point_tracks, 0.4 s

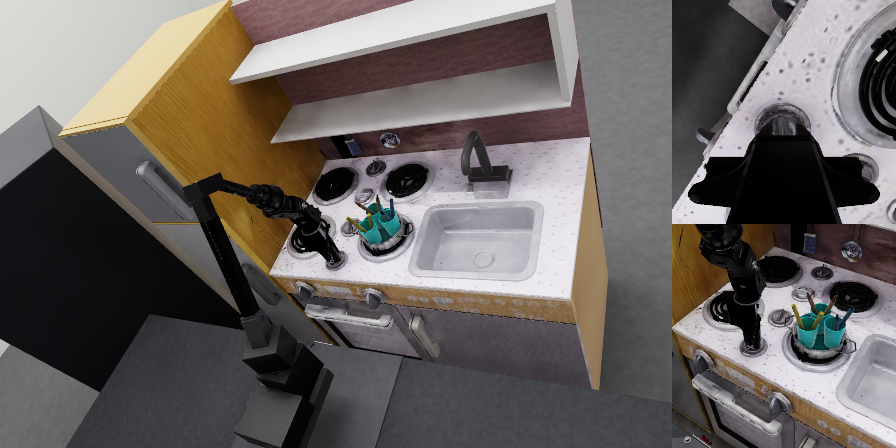R -6 69 1071, 45 62 65, -19 -64 74, 21. Camera 749, -44 -63 -64
0: (307.0, 221.3, 0.993)
1: (335.0, 261.5, 1.055)
2: (331.5, 248.8, 1.086)

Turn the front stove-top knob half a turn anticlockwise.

0: (299.3, 210.7, 0.972)
1: (328.5, 252.9, 1.032)
2: (325.1, 240.2, 1.064)
